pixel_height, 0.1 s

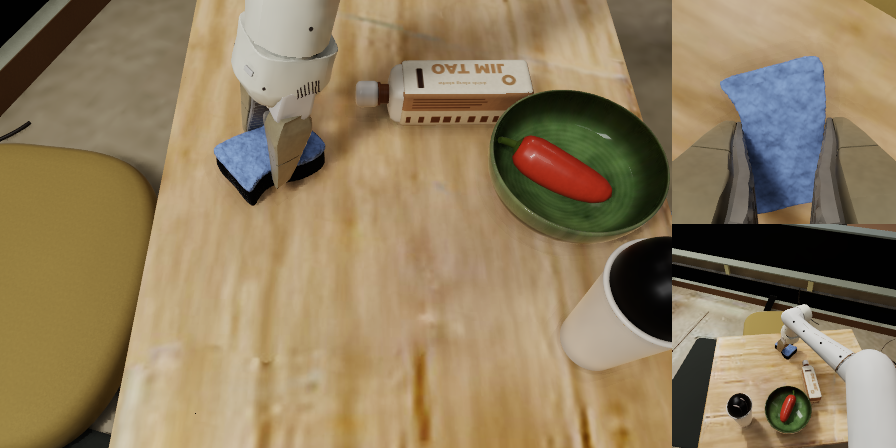R -80 531 375, -24 96 -12, -44 0 90, 65. Camera 559, 0 88 47, 100 0 0

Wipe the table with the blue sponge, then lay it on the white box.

R272141027501501500489
